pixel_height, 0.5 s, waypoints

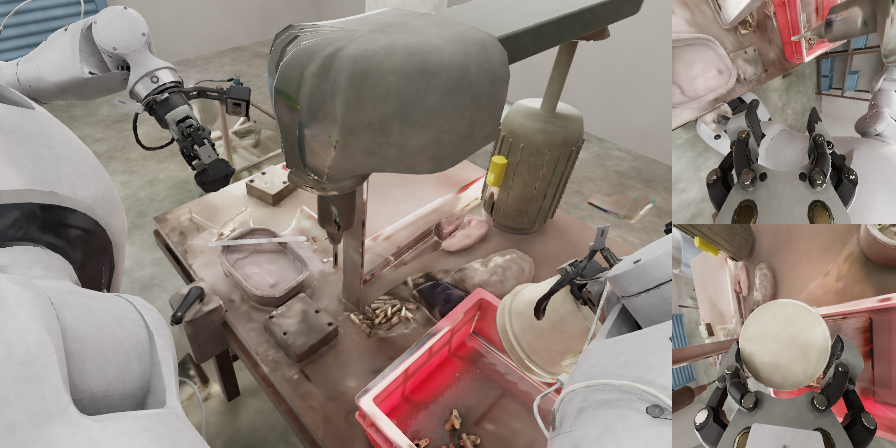R 310 427 349, 25 75 62, 51 44 -74, 112. L -178 393 578, 58 63 -51, 25 -74 -63, 62. Camera 687, 0 64 77, 100 0 0

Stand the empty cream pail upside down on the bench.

R613274269483507485489 L220177294500500500501
